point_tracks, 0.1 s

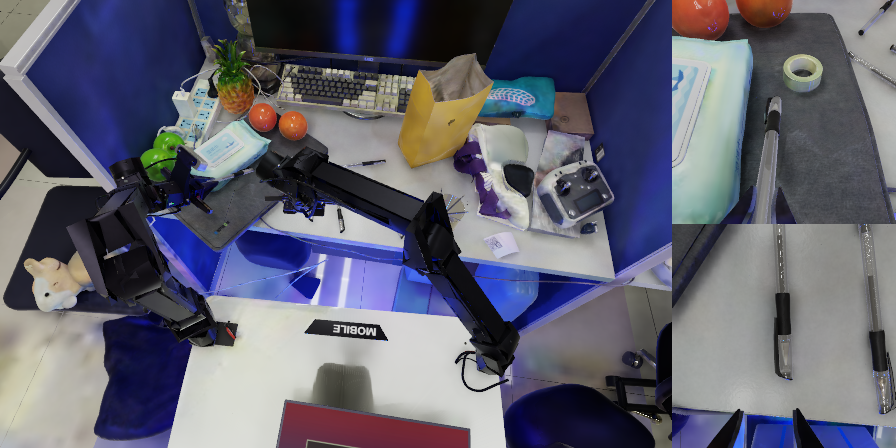R -71 -38 946, -1 16 99, 100 6 0, 23. L -293 -99 940, 59 -31 75, 73 59 -33, 8. Camera 894, 1 -47 -88
0: (302.6, 196.8, 0.828)
1: (297.1, 207.7, 0.946)
2: (315.3, 208.7, 0.946)
10: (166.0, 195.4, 0.850)
11: (215.8, 185.5, 0.935)
12: (208.2, 178.8, 0.945)

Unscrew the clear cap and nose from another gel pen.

0: (305.3, 197.0, 0.831)
1: (301.1, 207.7, 0.950)
2: (319.6, 208.5, 0.949)
10: (165.9, 195.4, 0.851)
11: (214.6, 184.6, 0.937)
12: (209.3, 179.8, 0.943)
